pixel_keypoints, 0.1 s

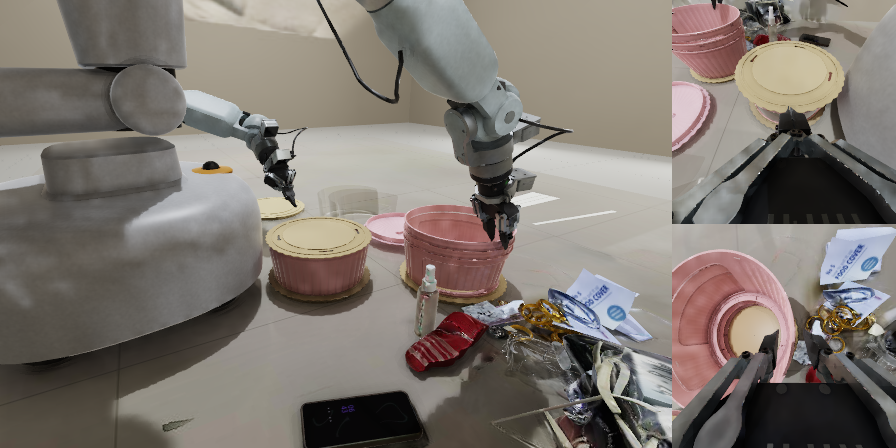R 332 35 727, 35 72 60, 40 47 -79, 33. L -110 -51 952, 43 79 -44, -85 20 -49, 0. Camera 445, 0 -93 -36

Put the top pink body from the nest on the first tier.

R657460500658524482666531518 L443423500
